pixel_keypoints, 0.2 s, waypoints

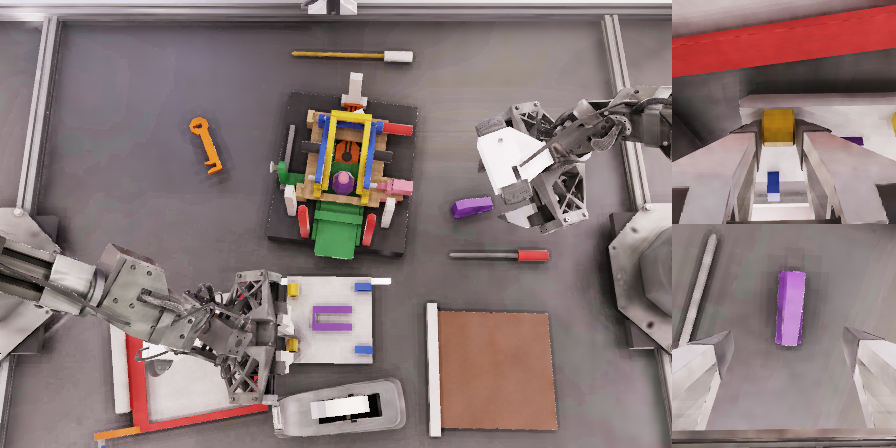R 211 -46 759, -36 32 87, -32 -92 21, 60. L -56 154 761, 44 27 86, 1 -96 30, 16. Camera 798, 1 -30 -96

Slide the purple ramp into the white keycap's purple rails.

R735377513675486502656395510 L401665500456668497455693503
